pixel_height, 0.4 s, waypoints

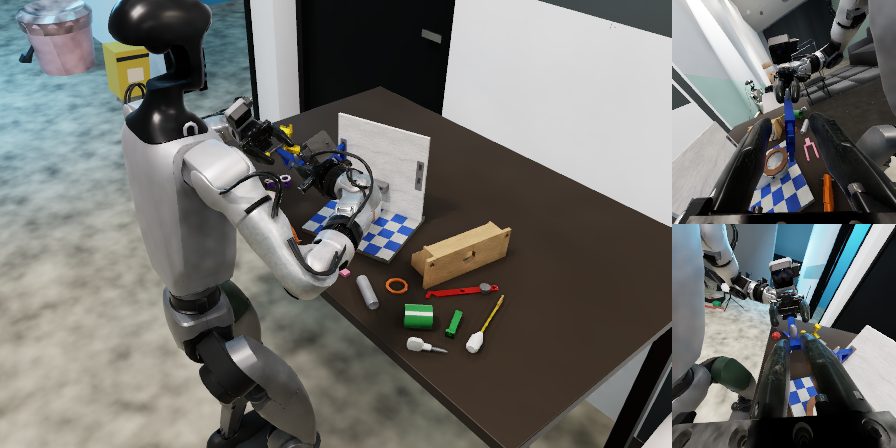R -59 572 945, -59 15 79, 69 -40 60, 11. L -108 578 1004, 64 -4 -77, -69 39 -60, 40. Camera 783, 0 60 80, 100 0 0

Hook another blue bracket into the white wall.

R303164211500500500489 L266127247460493507501
